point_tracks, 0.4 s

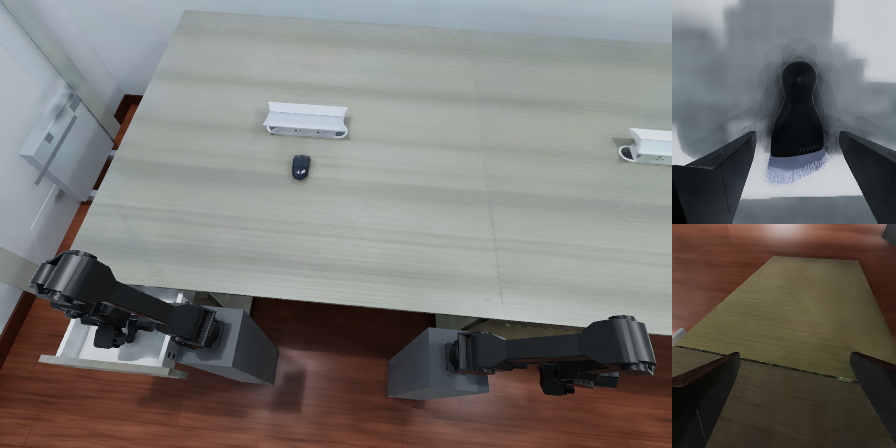R 574 356 1004, 24 8 97, -97 2 23, 86. L -570 275 1000, -4 46 89, -99 -10 1, 65. Camera 925, 1 -46 -89
0: (554.3, 362.9, 0.888)
1: (560.1, 351.1, 0.991)
2: (518.6, 349.0, 1.016)
10: (111.5, 311.4, 0.894)
11: (118.8, 320.1, 1.000)
12: (148.6, 323.3, 1.000)

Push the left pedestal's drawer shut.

0: (554.4, 362.9, 0.888)
1: (560.1, 351.3, 0.991)
2: (518.6, 349.1, 1.016)
10: (84.9, 314.1, 0.805)
11: (93.3, 322.6, 0.913)
12: (133.8, 326.3, 0.911)
